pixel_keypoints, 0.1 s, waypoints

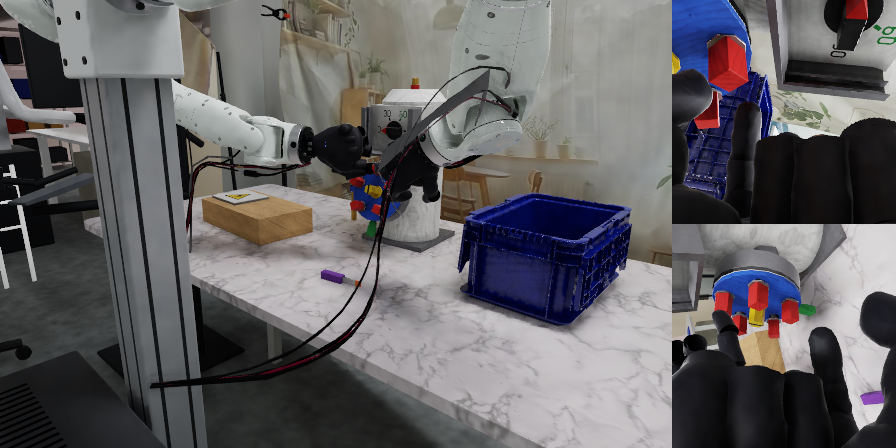R 149 -50 862, 37 66 66, 77 18 -61, 23, tips -15 -141 196, -4 -165 189, -30 -138 94, -13 -136 83, 2 -128 80. L 76 -119 1004, 62 40 67, 78 -26 -56, 26, tips -33 150 185, -22 173 181, -29 139 86, -18 136 76, 1 130 70. Camera 371, 0 -96 -29

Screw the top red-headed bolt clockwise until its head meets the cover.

R562385501569456502593461499t501499499i501501499 L505376512549412510529425513t501501500i500500500
